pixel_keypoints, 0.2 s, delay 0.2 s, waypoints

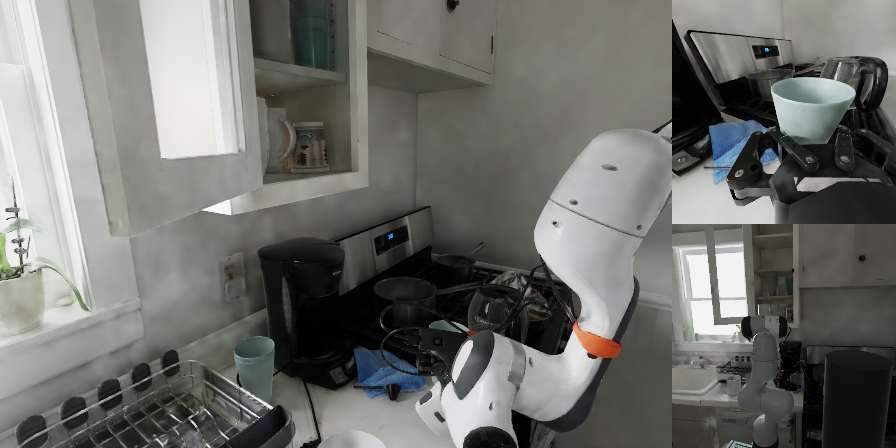R 251 298 821, 13 -1 99, 99 6 -13, 74. Camera 579, -3 -97 -22

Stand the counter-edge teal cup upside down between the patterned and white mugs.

R628651421598612425620629443
